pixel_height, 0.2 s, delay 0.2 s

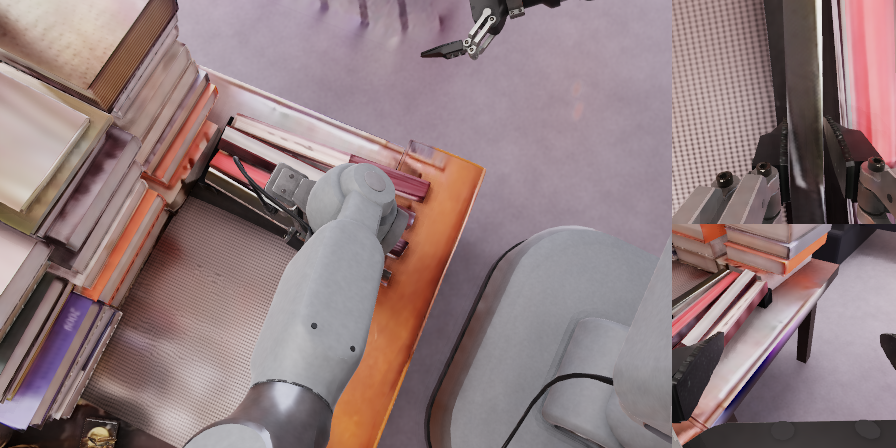R 113 775 476, -91 40 -10, -11 -1 99, 100. L -59 926 216, -24 96 14, 49 0 87, 22. Camera 965, 0 97 23, 100 0 0

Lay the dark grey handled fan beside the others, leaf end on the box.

R416024190 L298227039500500500515
